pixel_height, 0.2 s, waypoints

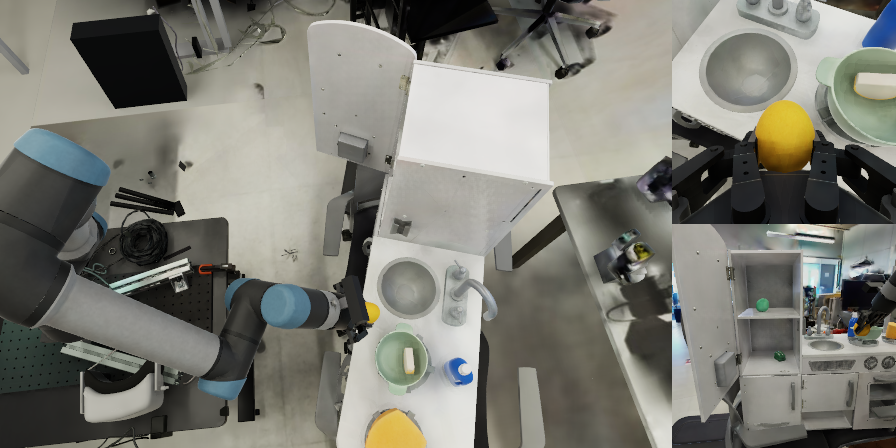R 64 950 204, 55 83 13, 23 -1 -97, 38. Camera 1133, 0 91 41, 100 0 0

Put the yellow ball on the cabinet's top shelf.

R361277235501508487463
